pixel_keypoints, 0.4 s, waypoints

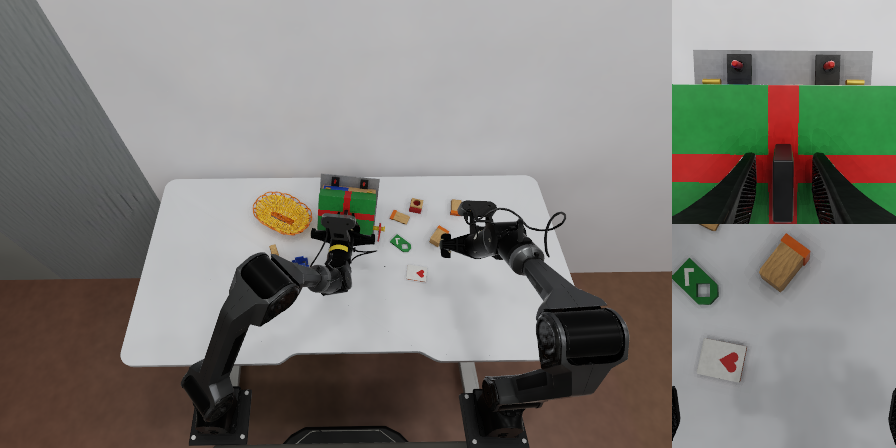R 310 60 988, -6 17 98, 100 4 6, 100. L 26 -17 1080, 12 -67 73, 99 10 -7, 31. Camera 1027, 0 -54 -84

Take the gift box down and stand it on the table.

R648528500603536500651538500 L504540503520494503498490503
